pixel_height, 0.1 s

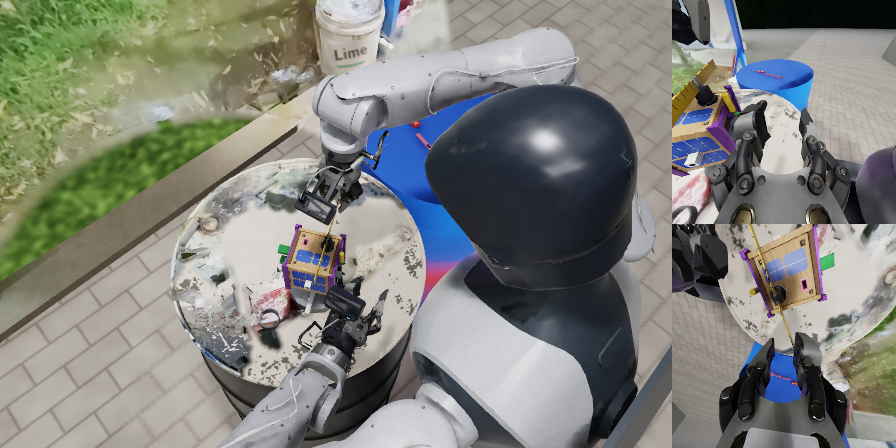R 2 937 610, -8 98 -16, -84 2 54, 26. L 75 1014 465, 49 1 87, 87 0 -49, 41. Camera 1192, 0 86 52, 100 0 0

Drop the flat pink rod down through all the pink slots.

R346184254496534501506 L373289178500500500501
